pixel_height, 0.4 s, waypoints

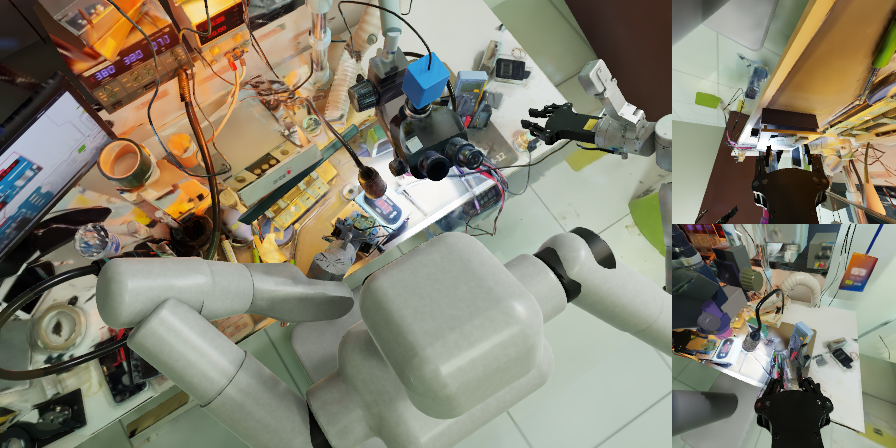R 389 899 447, -65 60 47, 61 3 80, 23. L 50 1050 259, 28 79 54, -88 -1 47, 60. Camera 1131, 0 97 25, 100 0 0

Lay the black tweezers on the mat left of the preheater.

R533119231500500500499 L359230086500500499501
